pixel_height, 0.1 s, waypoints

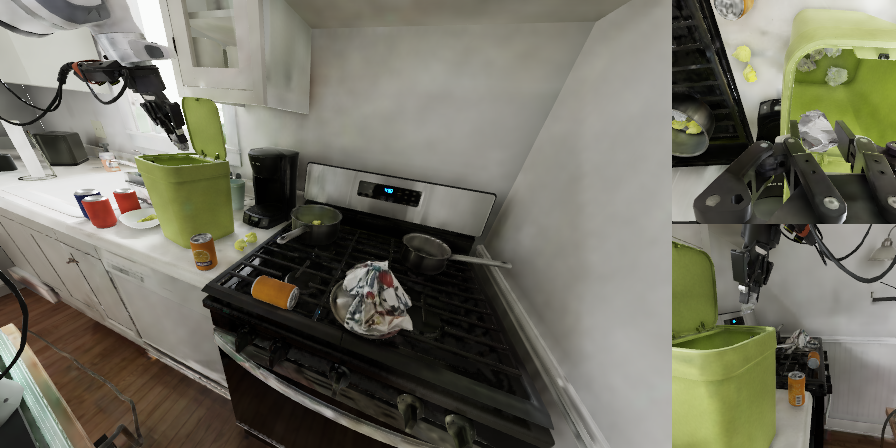R -455 80 630, 16 95 25, -89 4 45, 38. Camera 438, 5 44 90, 99 -10 0

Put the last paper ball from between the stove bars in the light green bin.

R179157298490507508462
